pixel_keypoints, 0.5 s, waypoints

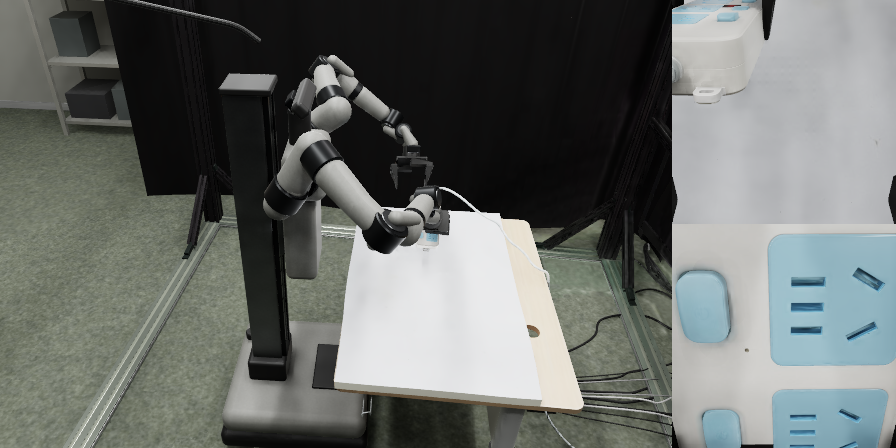R 282 17 1696, 4 34 94, 99 8 -8, 69. L 243 -124 1787, -6 95 -31, -100 -4 6, 88. Base. Camera 1066, 0 -83 -56

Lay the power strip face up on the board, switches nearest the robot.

R593468551578511529600513529 L557372515538424544572427543 B500500501
